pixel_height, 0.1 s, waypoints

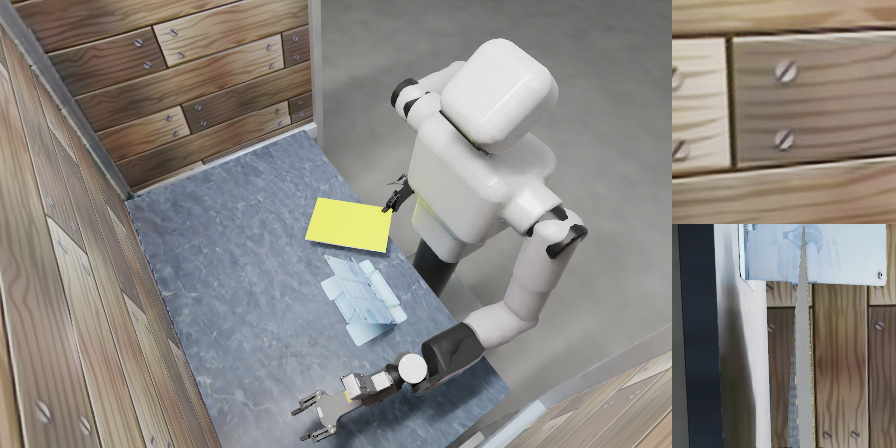R 156 1036 745, -69 -2 -72, -1 -100 4, 7. L -71 938 119, -89 27 -37, -39 -2 92, 44. Camera 1075, 0 83 56, 100 0 0

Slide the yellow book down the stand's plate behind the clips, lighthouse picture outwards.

R381209050495496499493 L303424136500500500499
